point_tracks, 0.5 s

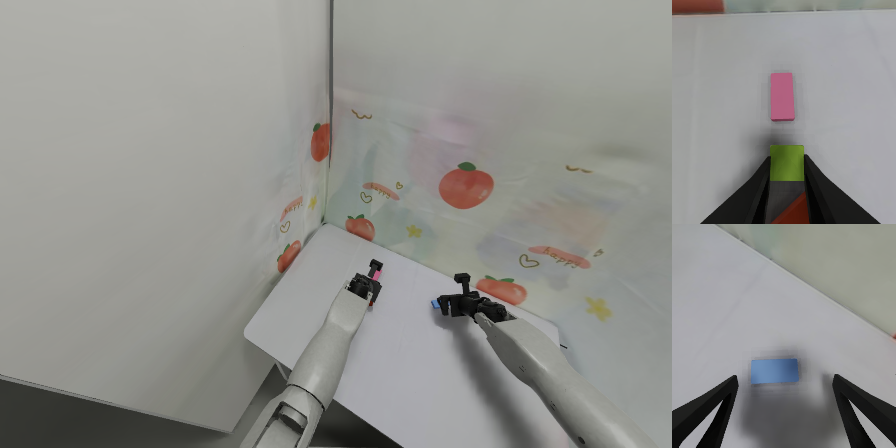R 423 276 872, -8 8 99, 99 -8 8, 89. L 134 241 932, 33 16 93, 84 40 -36, 29. Base. Camera 874, 3 -70 -71
0: (472.1, 308.0, 0.752)
1: (436.8, 300.7, 0.867)
2: (465.0, 297.6, 0.876)
10: (363.5, 288.2, 0.820)
11: (375.8, 288.5, 0.923)
12: (364.6, 282.4, 0.941)
base: (0.000, 0.000, 0.000)

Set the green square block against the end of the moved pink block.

0: (473.2, 309.8, 0.751)
1: (437.0, 302.3, 0.864)
2: (465.2, 298.9, 0.876)
10: (366.1, 287.4, 0.835)
11: (376.1, 286.6, 0.941)
12: (367.3, 282.1, 0.954)
base: (0.000, 0.000, -0.001)
